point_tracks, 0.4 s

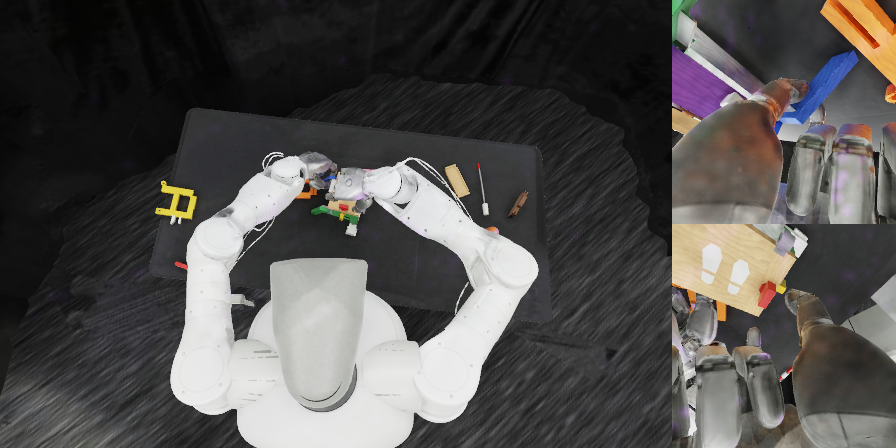R 30 -61 1190, -2 20 98, 88 47 -7, 46, tips -50 -69 201, -47 -124 201, -24 -78 98, -3 -82 92, 18 -87 80. L -16 -141 1350, 34 34 88, 25 -93 27, 10, tips -40 84 192, -41 101 193, -25 75 101, -5 78 96, 15 80 86. Camera 1288, -1 -30 -96
0: (348.8, 190.8, 1.072)
1: (336.3, 197.1, 1.192)
2: (356.7, 207.8, 1.188)
3: (-0.050, -0.069, 0.201)
4: (-0.047, -0.124, 0.201)
5: (-0.024, -0.078, 0.098)
6: (-0.003, -0.082, 0.092)
7: (0.018, -0.087, 0.080)
10: (317.0, 162.9, 1.245)
11: (332.2, 176.2, 1.354)
12: (329.9, 184.5, 1.346)
13: (-0.040, 0.084, 0.192)
14: (-0.041, 0.101, 0.193)
15: (-0.025, 0.075, 0.101)
16: (-0.005, 0.078, 0.096)
17: (0.015, 0.080, 0.086)

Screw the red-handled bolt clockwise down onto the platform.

0: (342.8, 192.0, 1.070)
1: (333.5, 198.1, 1.192)
2: (356.6, 204.7, 1.185)
10: (317.1, 162.8, 1.245)
11: (331.8, 177.5, 1.353)
12: (330.3, 183.1, 1.347)
13: (-0.040, 0.083, 0.192)
17: (0.015, 0.081, 0.086)
